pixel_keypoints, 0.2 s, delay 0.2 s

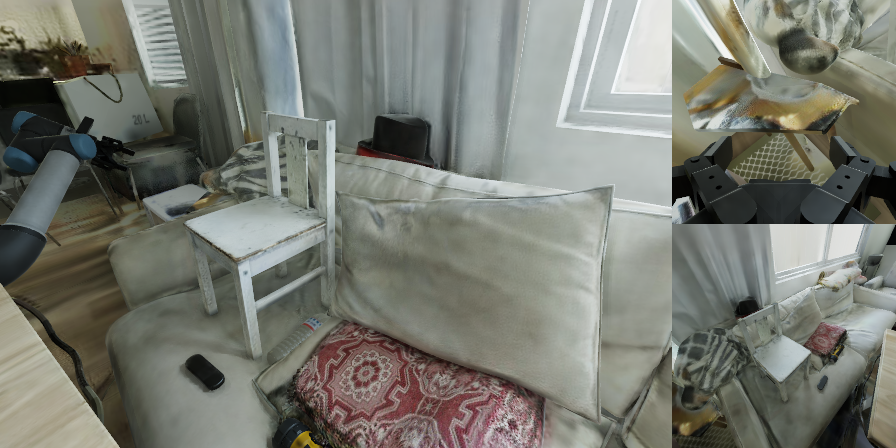R -727 -223 1157, 78 29 56, 20 72 -66, 85. Camera 592, -7 -89 -46

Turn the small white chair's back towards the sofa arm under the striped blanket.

R192276280247270289249317328
